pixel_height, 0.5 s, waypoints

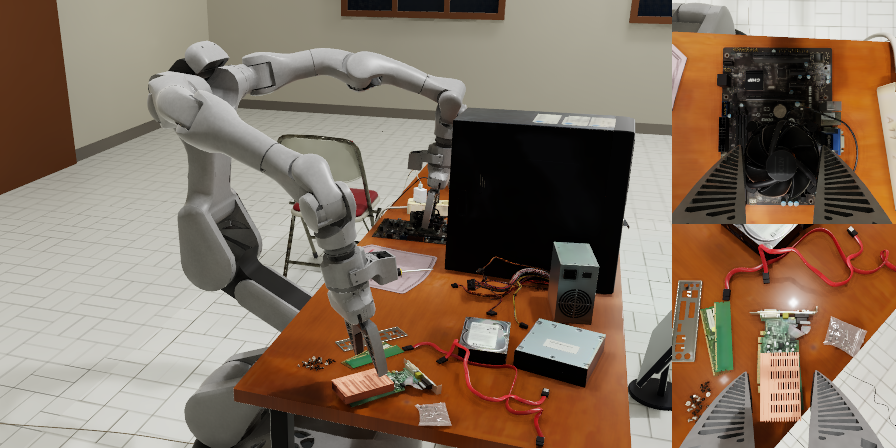R 65 731 1242, 23 97 11, 44 -1 -90, 83. L 286 762 2131, -14 99 3, 29 1 96, 96. Camera 807, 0 34 94, 100 0 0

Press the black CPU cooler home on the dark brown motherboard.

R370358076500500500501 L428222036500500500459
